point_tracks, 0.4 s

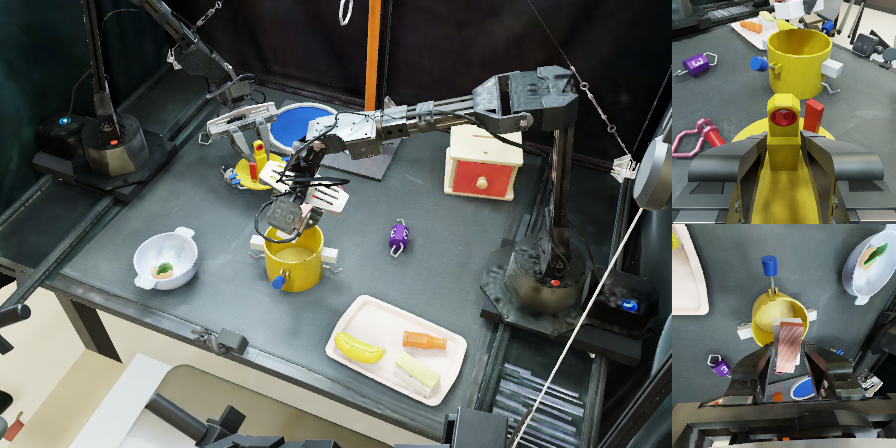R -73 -7 1105, -23 60 77, -91 -42 6, 36. L -158 -134 1273, 42 86 -27, -89 33 -31, 24. Camera 948, 0 -68 -74
0: (308.3, 176.6, 1.013)
1: (309.8, 226.4, 1.104)
2: (281.7, 213.5, 1.107)
10: (238.7, 113.0, 1.306)
11: (250.7, 163.0, 1.266)
12: (270.1, 156.7, 1.280)

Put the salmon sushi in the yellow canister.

0: (302.0, 177.4, 1.020)
1: (300.4, 226.1, 1.111)
2: (275.6, 214.1, 1.113)
10: (238.8, 112.9, 1.306)
11: (256.1, 161.2, 1.270)
12: (265.0, 158.3, 1.276)
